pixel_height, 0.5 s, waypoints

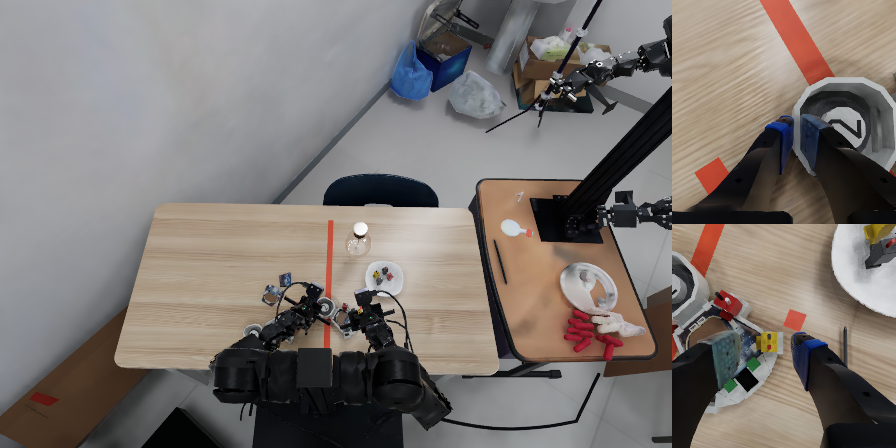R 82 1213 385, -18 77 61, 96 -1 29, 31. L -55 1269 424, 33 77 55, 86 0 -51, 4. Camera 1291, 0 87 49, 100 -1 0

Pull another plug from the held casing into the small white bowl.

R359313039500500500501 L317303022500500500496
